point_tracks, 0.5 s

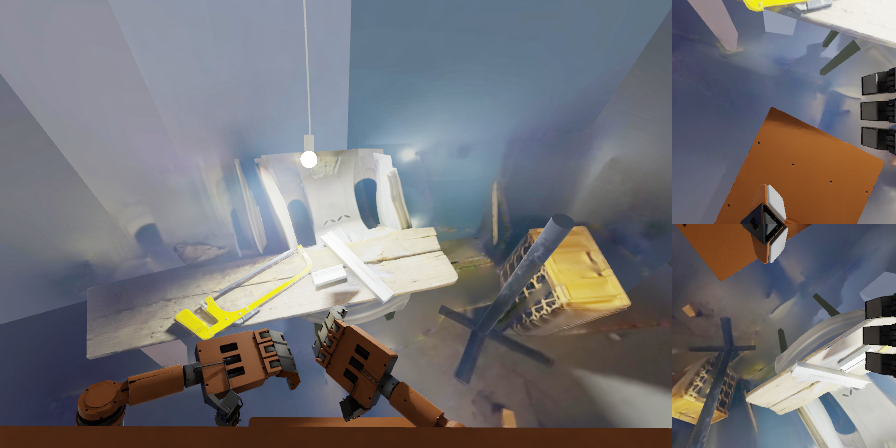R 72 369 812, 55 47 69, 0 83 -56, 114, tips -129 -30 147, -227 -163 111, -203 -195 108, -176 -221 96. L -215 424 750, -39 83 41, 18 -36 91, 121, tips -132 38 143, -216 177 107, -192 209 104, -161 232 94. Base. Camera 981, 0 -66 -75
0: (338.8, 361.2, 0.729)
1: (363.2, 342.1, 0.850)
2: (365.9, 399.4, 0.774)
3: (-0.129, -0.030, 0.147)
4: (-0.227, -0.163, 0.111)
5: (-0.203, -0.195, 0.108)
6: (-0.176, -0.221, 0.096)
10: (258.9, 372.1, 0.701)
11: (256.5, 380.6, 0.814)
12: (229.6, 433.9, 0.685)
13: (-0.132, 0.038, 0.143)
14: (-0.216, 0.177, 0.107)
15: (-0.192, 0.209, 0.104)
16: (-0.161, 0.232, 0.094)
base: (0.000, 0.000, 0.000)

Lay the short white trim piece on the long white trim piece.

0: (338.9, 361.3, 0.729)
1: (363.2, 342.2, 0.850)
2: (365.9, 399.5, 0.774)
4: (-0.227, -0.162, 0.111)
5: (-0.203, -0.194, 0.109)
6: (-0.175, -0.220, 0.096)
13: (-0.131, 0.038, 0.143)
16: (-0.160, 0.232, 0.094)
base: (0.025, 0.004, 0.003)
